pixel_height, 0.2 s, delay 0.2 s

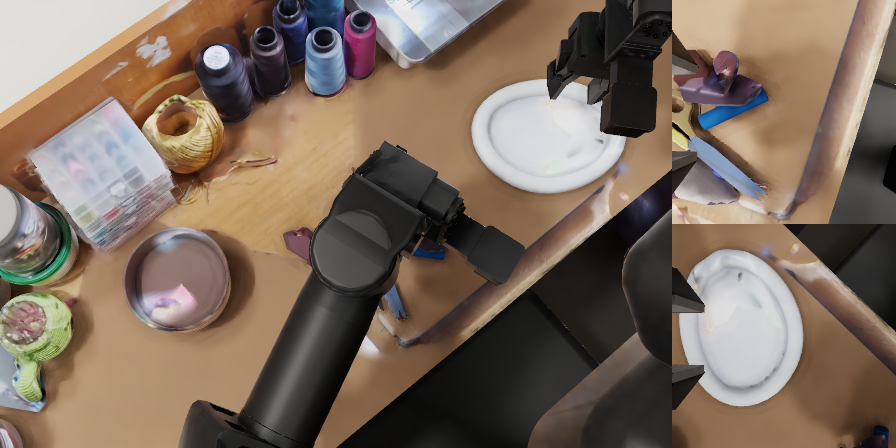R 297 818 399, -6 100 -3, -99 -5 12, 40. L 87 879 227, 6 100 4, -55 6 -84, 58. Camera 965, 0 96 26, 100 0 0

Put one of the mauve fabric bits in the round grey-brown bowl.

R573093143502494497499 L414230080498508503500
